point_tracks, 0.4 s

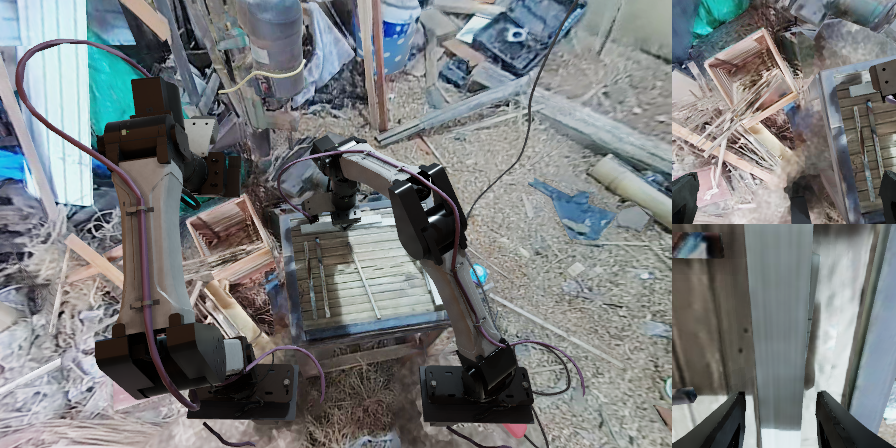R 18 -6 999, 0 54 84, -18 -83 53, 35. L -222 -72 701, 2 8 100, 100 1 -2, 90. Camera 869, -1 -53 -85
0: (344.0, 192.6, 0.897)
1: (345.1, 230.7, 0.984)
2: (341.0, 212.6, 1.013)
10: (181.6, 168.0, 0.582)
11: (240.3, 183.4, 0.700)
12: (178.3, 182.7, 0.702)

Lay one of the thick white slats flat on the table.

0: (343.8, 192.5, 0.898)
1: (344.8, 230.1, 0.985)
2: (341.0, 212.8, 1.013)
